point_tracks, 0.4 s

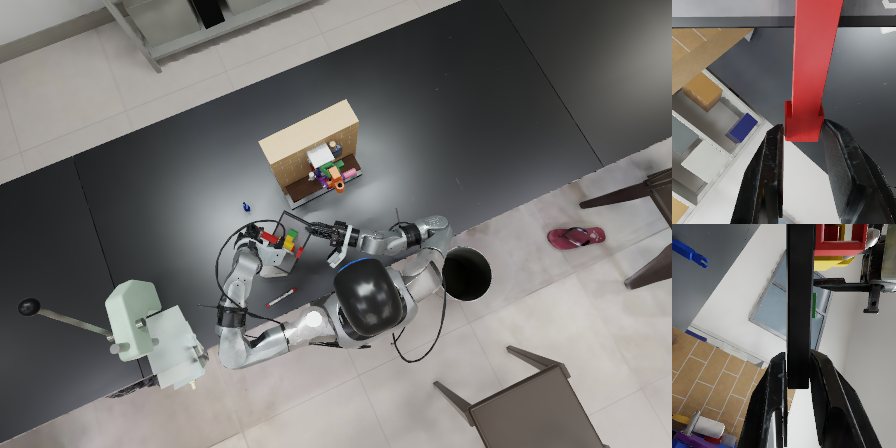R -70 9 1024, -97 -23 4, -12 34 -93, 12. L -222 16 1016, -12 -44 89, -44 83 35, 22. Camera 1189, -1 -22 -98
0: (354.0, 237.8, 1.019)
1: (310.6, 225.4, 1.039)
2: (308.4, 229.6, 1.009)
10: (247.1, 253.7, 0.910)
11: (247.9, 236.7, 1.024)
12: (253.7, 223.7, 1.009)

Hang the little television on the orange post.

0: (354.3, 237.7, 1.018)
1: (310.3, 225.9, 1.031)
2: (309.1, 228.5, 1.012)
10: (250.5, 255.2, 0.911)
11: (252.1, 236.6, 1.024)
12: (256.3, 227.1, 1.013)
